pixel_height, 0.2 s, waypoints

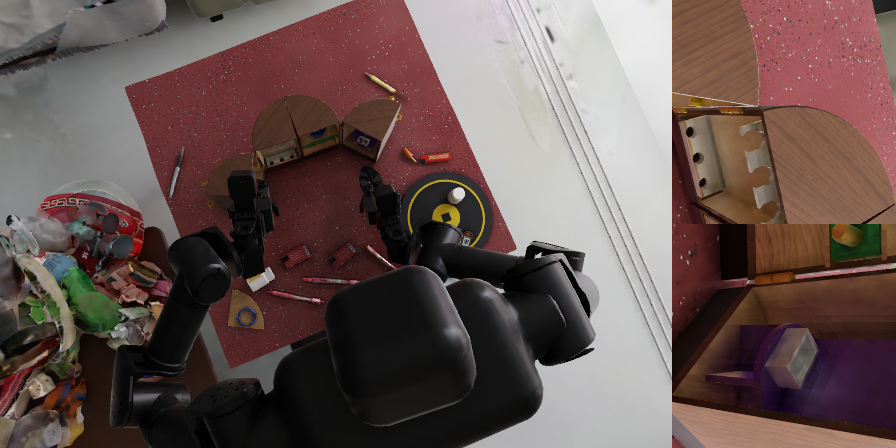R 75 1310 306, -29 48 83, 95 0 33, 0. L -171 1145 235, -3 76 65, 100 -1 5, 0. Camera 1349, 0 99 13, 100 0 0

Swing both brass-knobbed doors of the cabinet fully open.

R369166035501500500500 L268196198503497501500
